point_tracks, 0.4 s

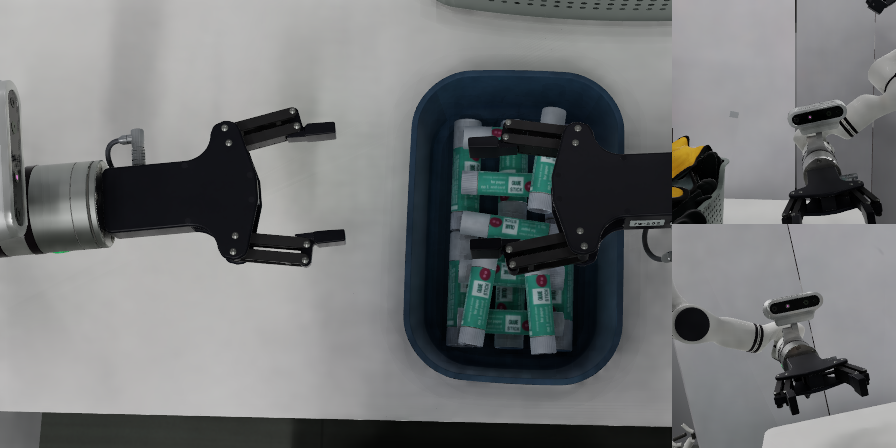R 100 -18 717, -99 3 16, 3 -94 35, 63. L -11 -25 710, 100 -9 -3, 8 98 -17, 63. Camera 903, -12 -18 -98
0: (682.6, 189.8, 0.698)
1: (492.2, 257.2, 0.703)
2: (489.4, 138.7, 0.732)
10: (134.1, 201.8, 0.713)
11: (324.7, 248.6, 0.703)
12: (314.2, 122.7, 0.717)

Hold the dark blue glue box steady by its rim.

0: (701.4, 223.8, 0.698)
1: (510.6, 270.8, 0.713)
2: (508.2, 194.6, 0.730)
10: (150.6, 212.9, 0.707)
11: (340.5, 235.7, 0.712)
12: (333.5, 164.5, 0.725)
